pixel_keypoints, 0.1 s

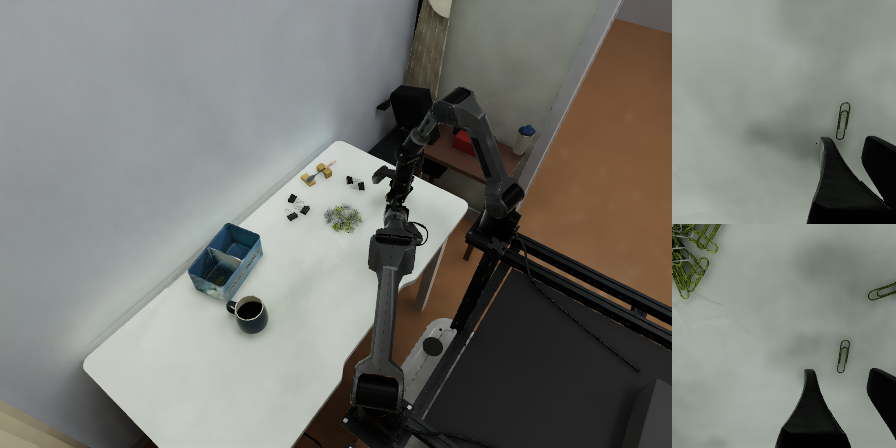R 212 -71 1469, -3 66 75, 61 -58 54, 42. L 162 116 1318, 0 64 76, 40 70 -59, 25. Camera 1120, 0 -64 -77

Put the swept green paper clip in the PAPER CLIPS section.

R566431500557476502565463498 L558525512557570509550551513
